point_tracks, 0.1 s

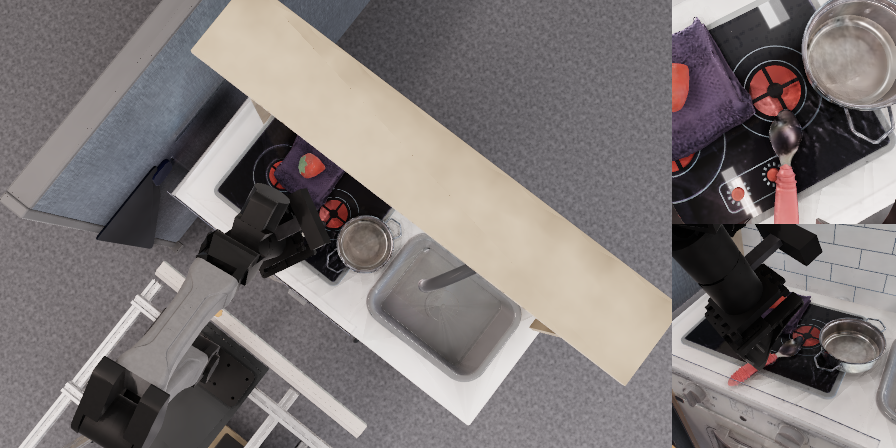R -106 34 1215, 38 -10 92, 41 91 -7, 50. Camera 1251, -1 -8 -100
0: (238.9, 253.5, 1.105)
1: (266.0, 225.4, 1.218)
2: (282.5, 262.4, 1.213)

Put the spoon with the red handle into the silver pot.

0: (240.7, 253.2, 1.117)
1: (266.6, 226.5, 1.231)
2: (283.3, 263.1, 1.225)
